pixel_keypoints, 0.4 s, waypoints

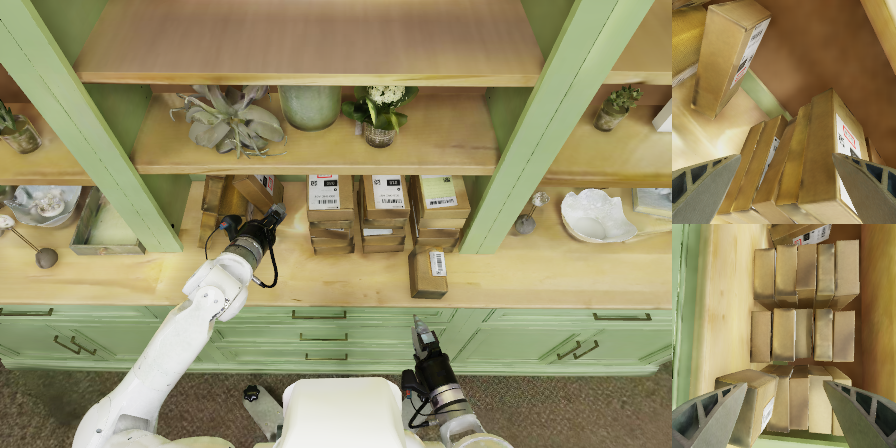R 194 240 995, -26 -72 64, -5 -65 -75, 57. L -148 -18 1020, 23 -48 84, 61 -60 -51, 66. Camera 1085, -1 -54 -84

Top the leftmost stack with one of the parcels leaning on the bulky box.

R603723500580661497583640503 L404522498433477516401500495
